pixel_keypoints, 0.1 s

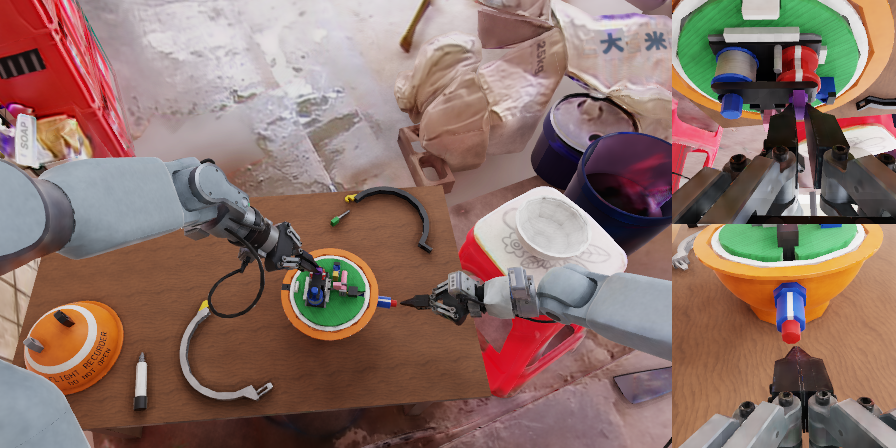R 138 159 907, -90 13 42, 11 -86 50, 0. L -39 85 858, 61 45 65, 11 -86 49, 7. Camera 1381, 0 -50 -87

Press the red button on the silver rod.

R625614498564626498564612498 L435527500480559498479574502
